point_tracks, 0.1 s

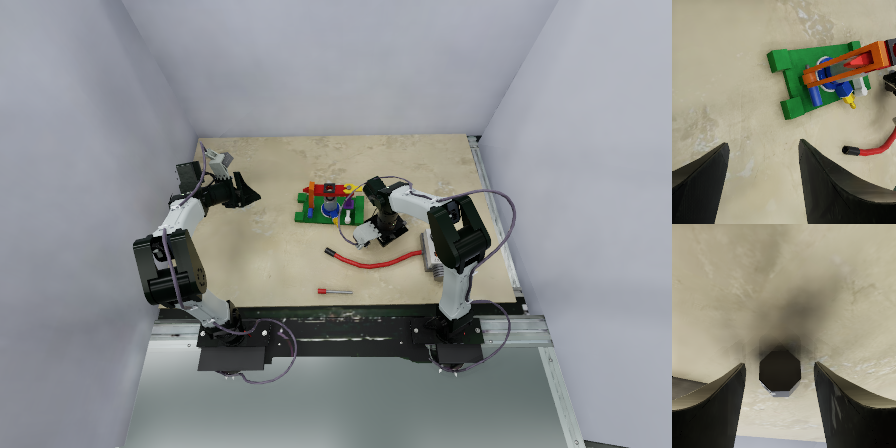R 193 18 1067, 7 44 89, -54 -74 41, 52. L -263 -87 986, 60 -31 73, 79 7 -62, 53. Camera 966, -1 -48 -88
0: (396.6, 212.4, 0.960)
1: (399.6, 237.4, 1.052)
2: (386.5, 221.5, 1.082)
10: (218.0, 206.8, 0.898)
11: (259.2, 196.5, 0.963)
12: (244.6, 196.1, 1.009)

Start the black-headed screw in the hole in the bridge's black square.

0: (396.5, 212.3, 0.960)
1: (399.3, 237.0, 1.053)
2: (386.7, 221.8, 1.081)
10: (217.8, 206.8, 0.897)
11: (258.9, 196.2, 0.963)
12: (244.0, 195.6, 1.008)
